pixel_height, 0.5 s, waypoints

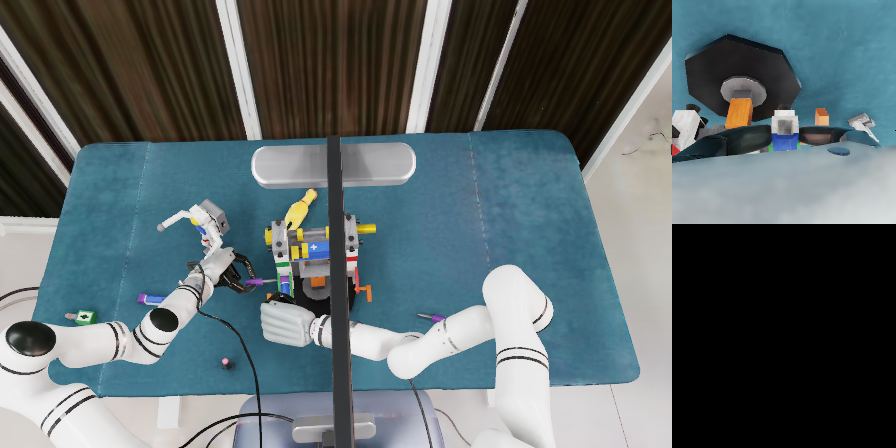R -110 1079 403, -5 86 51, -100 -1 -8, 19, tips -8 100 116, -26 116 147, -24 69 86, -40 74 74, -55 78 62. L -183 1081 466, 72 69 -9, -12 25 96, 14, tips -13 98 114, 3 114 148, 10 72 83, 28 75 80, 45 79 71. Camera 1238, -1 87 49, 100 1 0

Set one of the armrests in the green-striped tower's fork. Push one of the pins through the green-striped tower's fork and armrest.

R286311159500500500481t500500500i500499500 L255284158500502498486t500500500i500500500
